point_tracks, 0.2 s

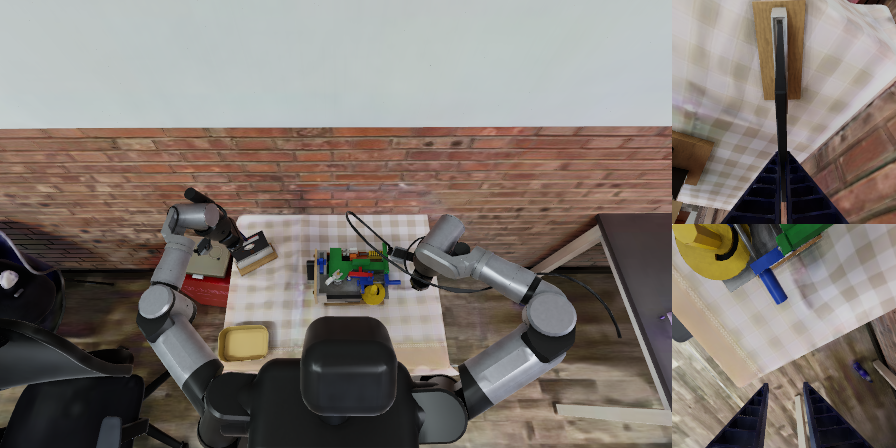R 263 174 1052, 0 45 89, 48 -79 39, 31. L -320 57 1199, 23 31 92, -50 -77 39, 6. Camera 1296, 0 -45 -89
0: (430.6, 267.2, 0.944)
1: (418.0, 287.3, 1.042)
2: (424.2, 273.3, 1.062)
10: (227.2, 229.9, 1.089)
11: (243.5, 237.2, 1.204)
12: (246.4, 243.0, 1.194)

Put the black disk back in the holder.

0: (430.6, 267.2, 0.944)
1: (417.9, 287.5, 1.041)
2: (424.3, 273.1, 1.062)
10: (227.5, 230.4, 1.091)
11: (244.0, 238.2, 1.206)
12: (246.3, 242.7, 1.198)
